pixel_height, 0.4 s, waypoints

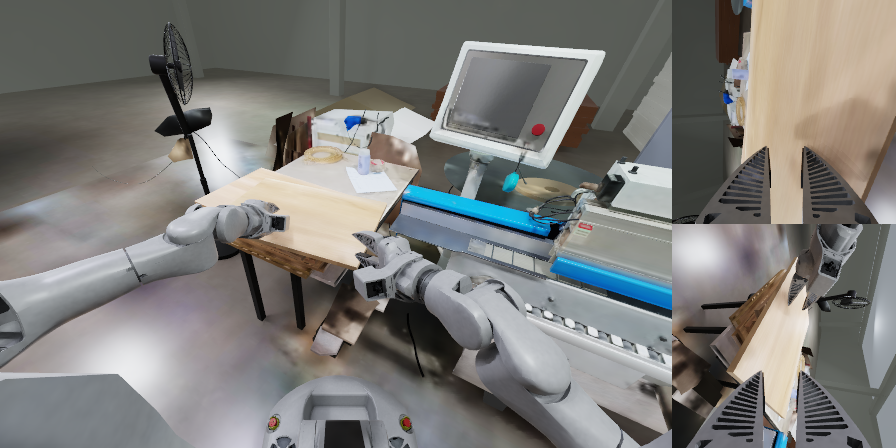R 61 425 499, -39 37 84, -15 -93 34, 44. L -187 481 694, 11 54 84, -8 84 -53, 42. Base. Camera 665, 1 59 81, 100 -1 0

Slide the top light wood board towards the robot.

R359245240500500500502 L279222184501500500503 B500500500
